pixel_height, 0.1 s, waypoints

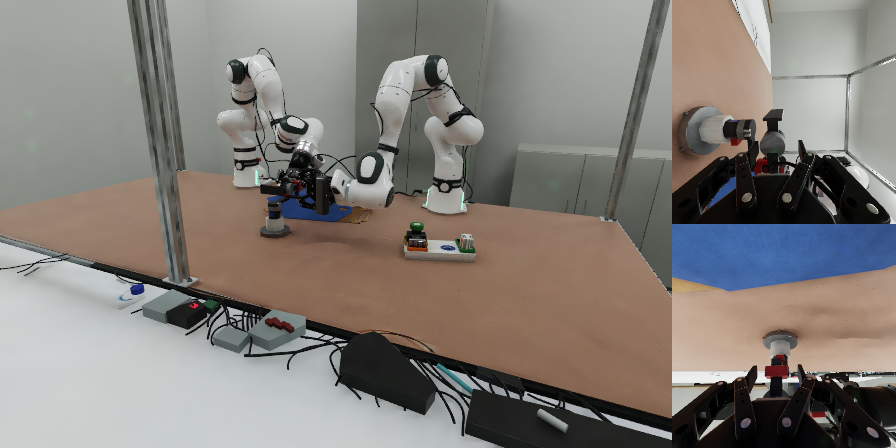R -181 361 1432, -27 67 -69, 93 0 -37, 68. L -153 309 1316, -93 0 38, 1 -100 1, 68. Camera 487, 0 32 95, 100 0 0

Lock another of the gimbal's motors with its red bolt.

R288193126500501500499 L289189170500499500500
